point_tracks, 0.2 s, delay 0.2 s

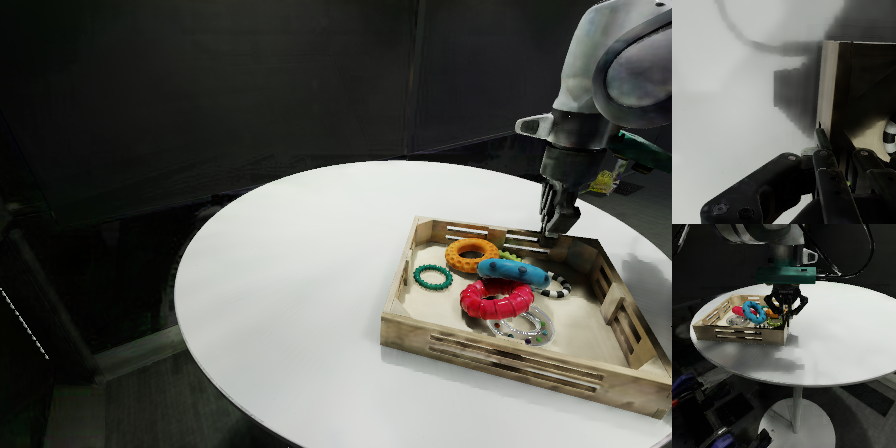R 367 26 563, 4 88 48, -34 46 -82, 10. Camera 357, -4 -87 -49
0: (567.7, 173.5, 0.506)
1: (545.2, 234.9, 0.575)
2: (548.6, 243.6, 0.550)

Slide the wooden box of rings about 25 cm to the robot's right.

0: (589.6, 161.9, 0.531)
1: (565.4, 222.8, 0.598)
2: (568.1, 228.0, 0.582)
